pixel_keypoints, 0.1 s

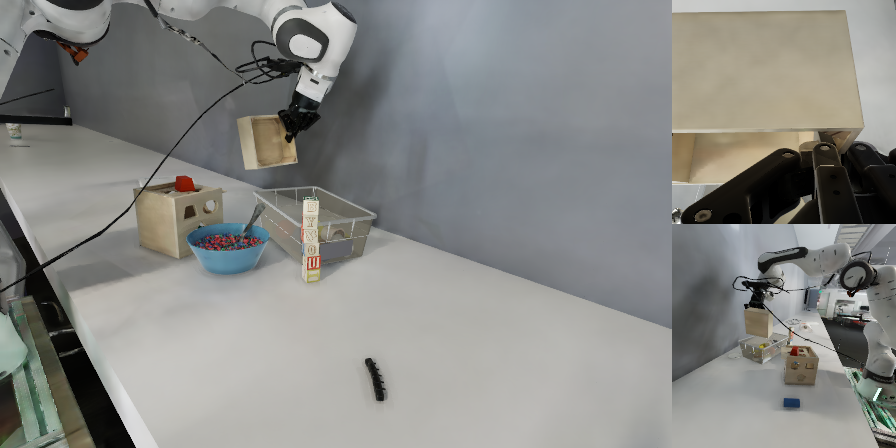R -126 -239 1000, -42 62 66, 71 -22 67, 5. Camera 356, 6 -95 -32

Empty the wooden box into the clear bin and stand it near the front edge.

R439307534428369523432368519
